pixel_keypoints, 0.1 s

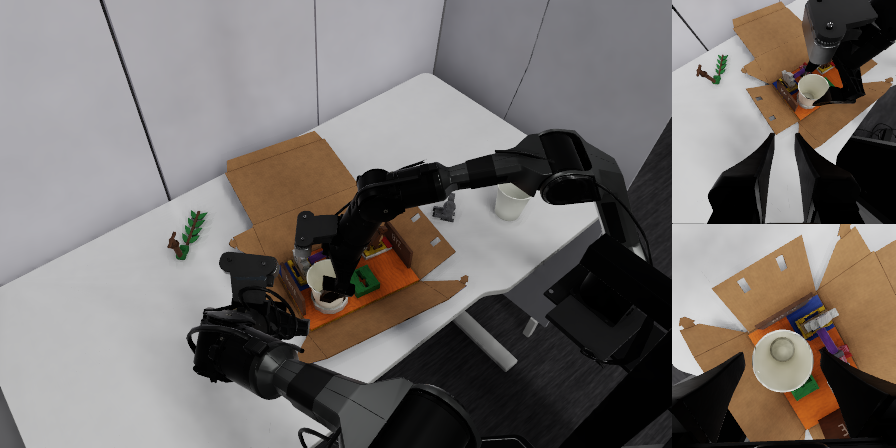R -13 86 956, -35 60 72, 4 -76 65, 94. L -103 133 814, 8 1 100, 99 10 -8, 23. Camera 879, 0 -64 -76

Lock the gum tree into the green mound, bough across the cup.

R519498476491603476494520481 L413653500447635500416629500
